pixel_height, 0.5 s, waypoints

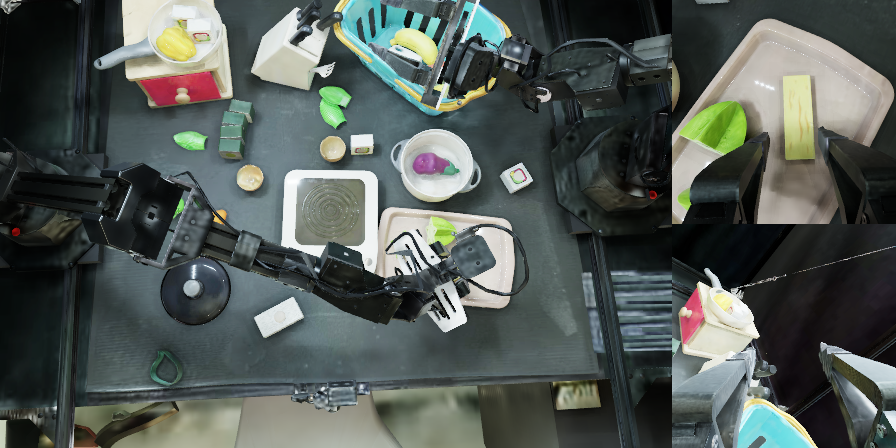R 57 619 417, -94 -3 34, 27 -67 69, 49. L 184 855 137, 59 74 32, 47 1 -88, 39. Camera 881, -1 97 24, 100 1 0

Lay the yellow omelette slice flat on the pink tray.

R383025262500500500501 L450270090499501497501
